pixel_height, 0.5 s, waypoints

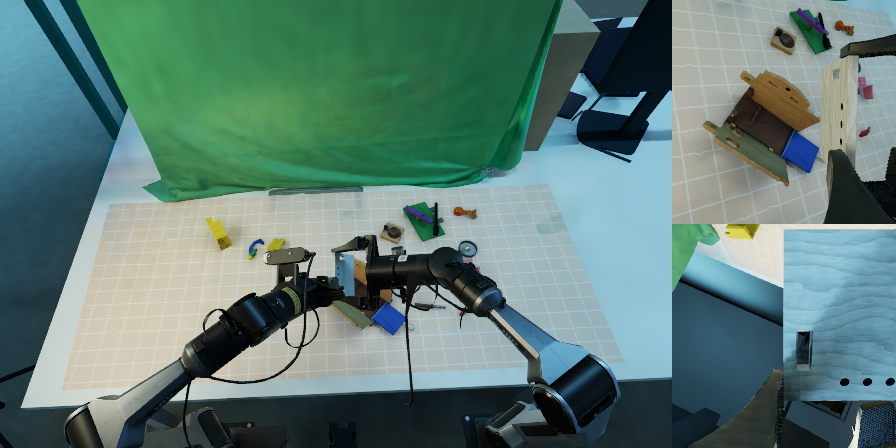R -7 749 383, -88 44 19, 1 41 -91, 88. L -33 730 353, 47 66 59, 87 -45 -20, 26. Camera 1027, -2 83 56, 100 2 0

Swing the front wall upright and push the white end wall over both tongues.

R340274278500500500459 L336278268501501500499
